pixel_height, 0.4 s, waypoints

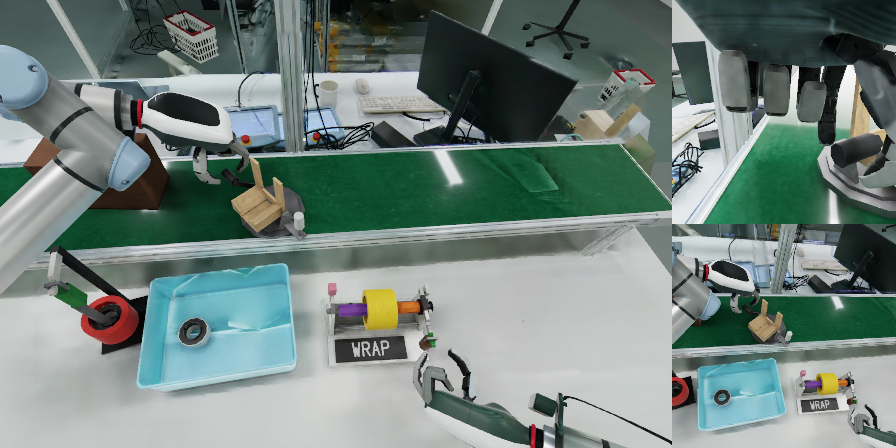R 246 673 143, -6 37 93, -100 0 -7, 41, tips 30 83 194, 32 140 197, 32 113 125, 3 132 142, -23 143 118. L -216 553 507, 31 90 -30, 71 -1 70, 43, tips -21 89 196, -24 145 202, -19 114 125, -3 124 104, 16 127 84. Camera 818, 5 83 56, 100 -6 0

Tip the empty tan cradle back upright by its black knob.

R439356146500500500506t500500500i500500500m500500500 L228172266499499499467t503513493i504488493
